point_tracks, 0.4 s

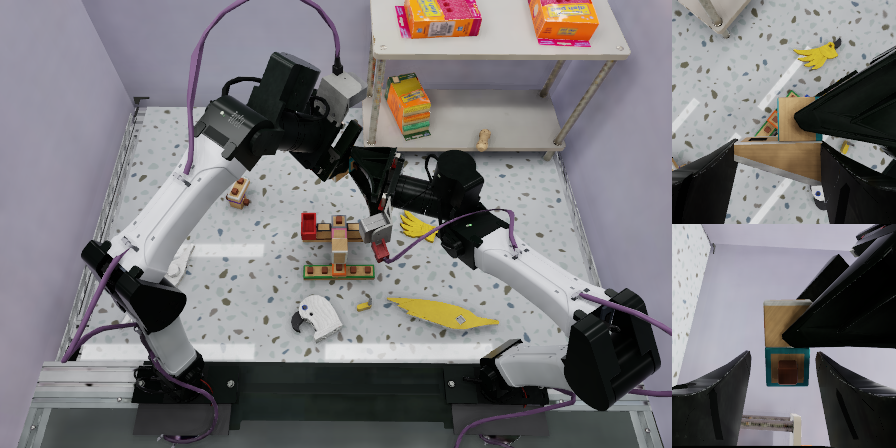R 29 -109 802, -95 -26 19, -4 -49 -87, 52. L -5 -118 793, 58 -7 81, 64 66 -40, 63. Camera 961, 1 -49 -87
0: (420.0, 178.4, 0.779)
1: (352.8, 173.7, 0.833)
2: (352.5, 148.7, 0.770)
10: (286.3, 151.8, 0.696)
11: (348.6, 170.1, 0.777)
12: (317.9, 141.5, 0.810)

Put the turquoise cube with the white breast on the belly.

0: (420.1, 178.0, 0.778)
1: (352.7, 173.2, 0.832)
2: (352.6, 147.8, 0.768)
10: (286.3, 151.9, 0.696)
11: (340.9, 162.9, 0.785)
12: (325.2, 148.2, 0.802)
